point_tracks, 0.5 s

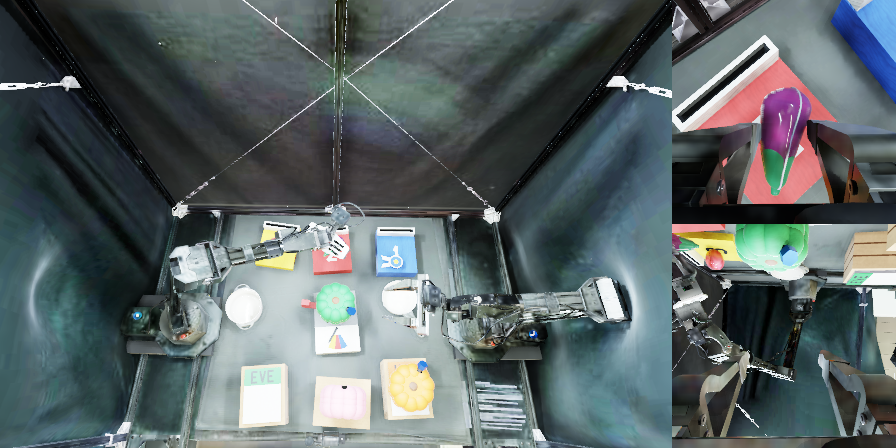R 136 210 972, -96 1 30, -11 91 -39, 65. L -3 65 1232, 31 5 95, 79 53 -29, 33. Camera 1244, 1 -44 -90
0: (434.1, 305.6, 0.937)
1: (388.2, 287.6, 0.989)
2: (386.4, 319.4, 0.956)
10: (322.6, 243.4, 1.118)
11: (341.3, 247.9, 1.225)
12: (328.7, 239.1, 1.240)

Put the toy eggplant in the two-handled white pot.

10: (299.0, 263.3, 1.078)
11: (312.1, 258.6, 1.196)
12: (299.4, 256.7, 1.199)
